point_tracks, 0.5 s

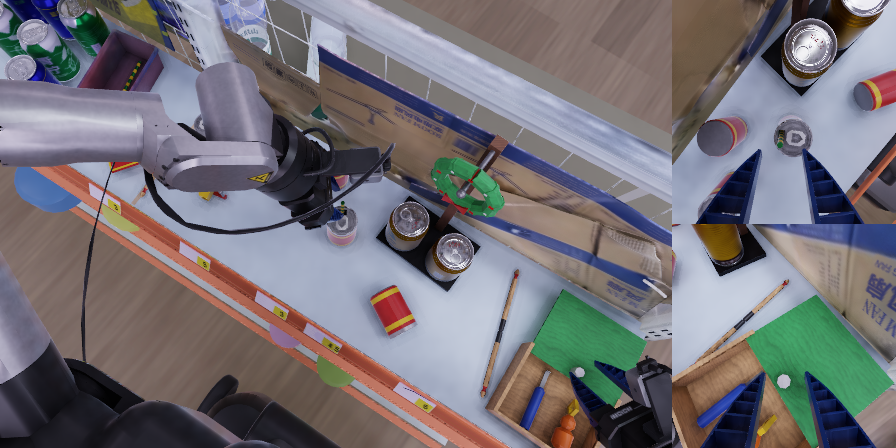R 382 229 733, -25 -35 90, 92 -37 11, 40. L -3 -35 754, 37 23 90, 12 95 -29, 39. Camera 843, 0 -29 -96
0: (656.0, 434.8, 0.624)
1: (571.8, 383.9, 0.729)
2: (606.1, 368.0, 0.736)
10: (300.2, 176.7, 0.646)
11: (336.4, 219.3, 0.745)
12: (331.7, 183.7, 0.763)

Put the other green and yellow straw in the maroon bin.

0: (656.0, 434.8, 0.624)
1: (571.7, 383.9, 0.729)
2: (606.2, 368.0, 0.736)
10: (308.4, 182.1, 0.672)
11: (342.2, 222.8, 0.771)
12: (337.3, 187.6, 0.789)
